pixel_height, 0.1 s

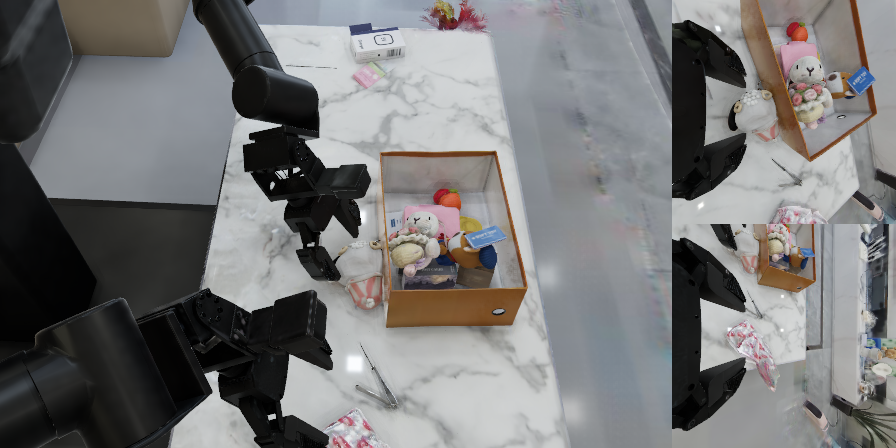R -4 723 269, 62 78 -3, -5 0 -100, 82. L 24 873 578, 47 87 -17, -34 0 -94, 82. Camera 911, 0 80 60, 100 0 0

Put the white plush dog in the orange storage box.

R333405187500500500501 L353266022500500499497
